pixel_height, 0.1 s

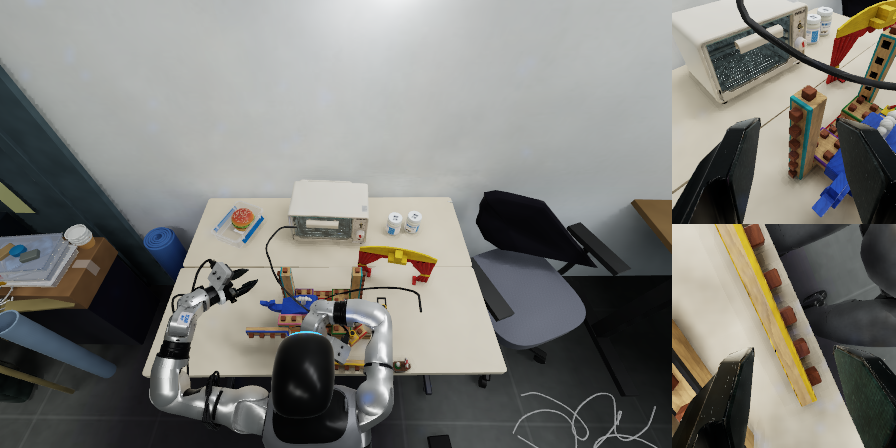R -31 943 266, 16 98 -15, -42 -7 -90, 43. L -238 768 432, 68 31 66, 70 0 -71, 43. Camera 1030, 0 78 63, 100 -1 0

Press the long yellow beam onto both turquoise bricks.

R329360068501473480501 L250277262500500500501
